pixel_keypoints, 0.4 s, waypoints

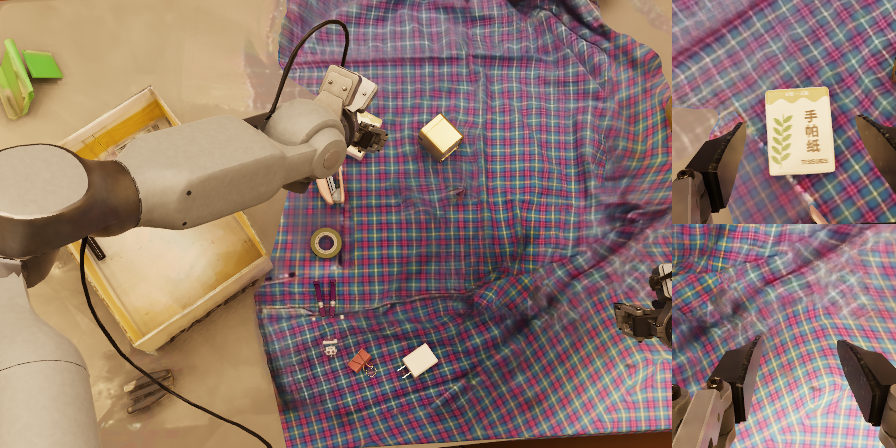R 402 110 1090, -3 -8 100, 100 -9 3, 52. L 31 -155 1244, 22 -17 96, 87 48 -11, 70. Camera 1238, 0 -23 -97

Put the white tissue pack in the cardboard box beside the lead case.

R838650500772627500824619500 L504370530545382528495342527
